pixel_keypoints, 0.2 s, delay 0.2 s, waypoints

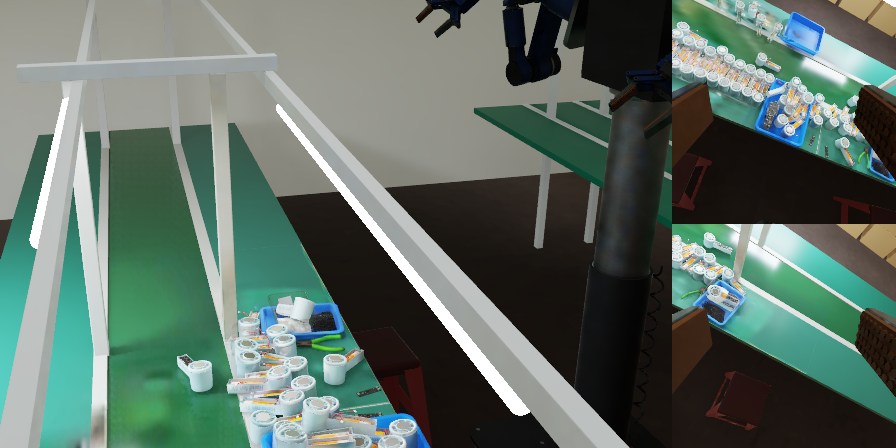R 253 -547 2302, -74 68 2, -55 -61 57, 75. L 489 -172 1384, -78 63 4, -46 -61 64, 75. Base. Camera 1104, 0 -93 -37

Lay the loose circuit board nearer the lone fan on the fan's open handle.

R620190508599245507580222508 L844325511769368508808416511 B500500501
